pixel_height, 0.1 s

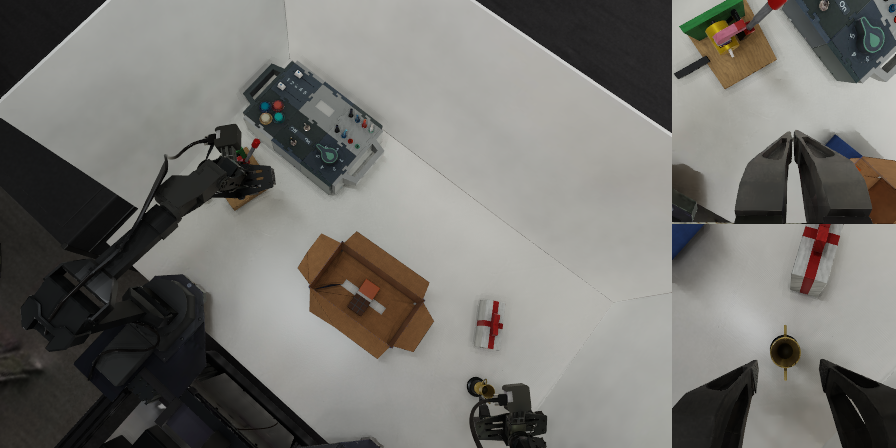R 367 1146 -152, -5 88 47, 100 1 8, 53. L -176 1016 310, 16 97 20, 98 -18 7, 0. Camera 1269, 1 98 22, 100 -1 0

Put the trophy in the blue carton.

R491396109500501500499 L253187253500500500501
